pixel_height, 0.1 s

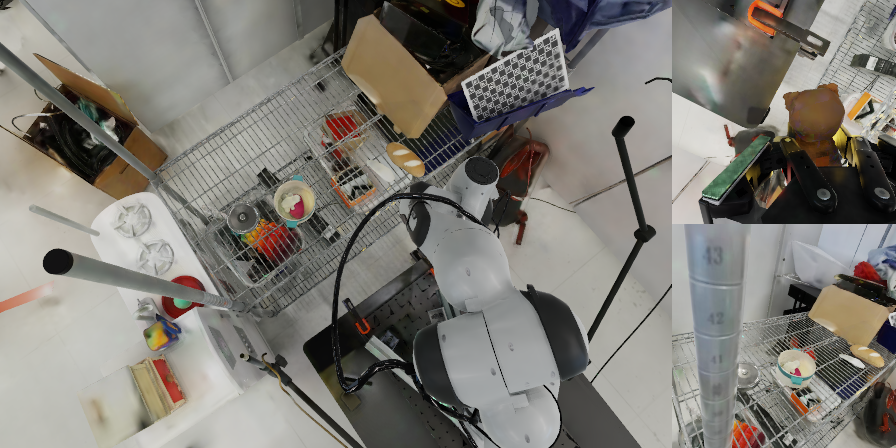R 296 1175 292, 1 100 -5, -90 3 44, 44. Camera 1271, 0 97 23, 100 0 0

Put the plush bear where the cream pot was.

R432205098502500500460
